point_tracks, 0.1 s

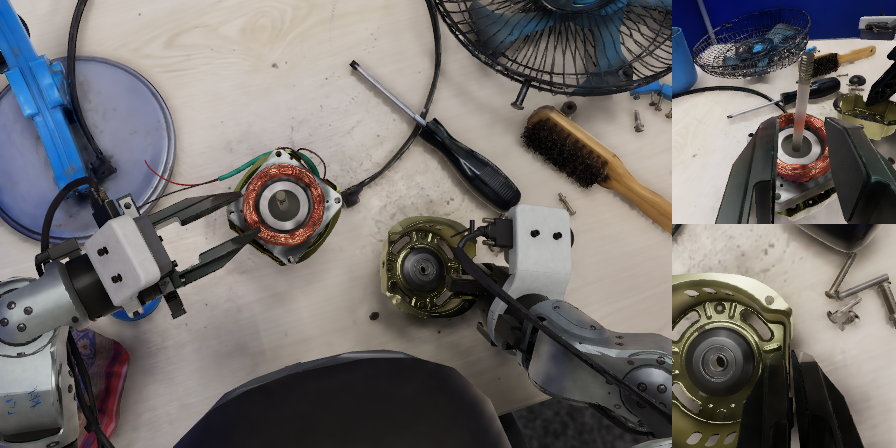R 127 45 691, -25 -31 92, 95 12 30, 2. L -76 -4 582, 87 -42 25, 44 89 -5, 25. Camera 709, 0 -19 -98
0: (537.4, 329.9, 0.581)
1: (462.1, 271.4, 0.688)
2: (483.5, 273.9, 0.694)
10: (92.2, 286.4, 0.552)
11: (251.6, 244.7, 0.581)
12: (226.1, 192.7, 0.583)

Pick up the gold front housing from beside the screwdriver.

0: (545.0, 326.1, 0.552)
1: (464.3, 260.6, 0.656)
2: (484.3, 262.5, 0.663)
10: (92.5, 283.0, 0.554)
11: (254.7, 248.7, 0.579)
12: (226.0, 187.7, 0.584)
